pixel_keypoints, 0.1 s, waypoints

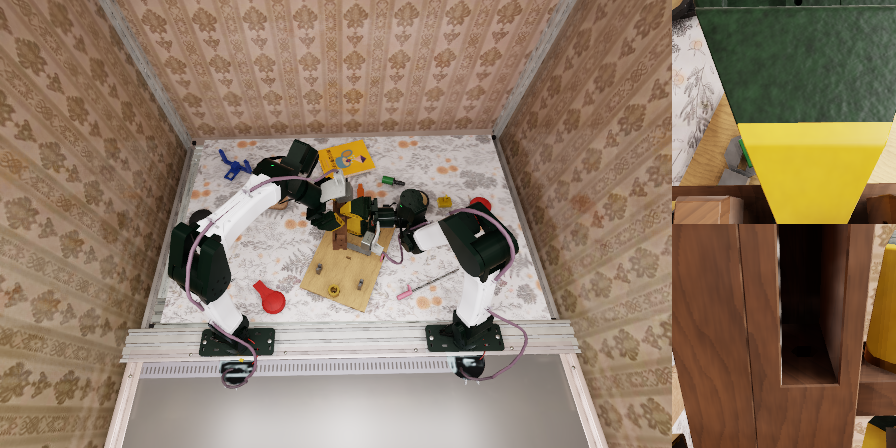R 23 -17 912, -100 0 2, -2 -48 -88, 68. L 11 -35 884, 72 35 60, -1 87 -50, 70. Camera 958, -3 -49 -87

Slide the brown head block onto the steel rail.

R552492502508504506508477498 L468453497504492509504469486
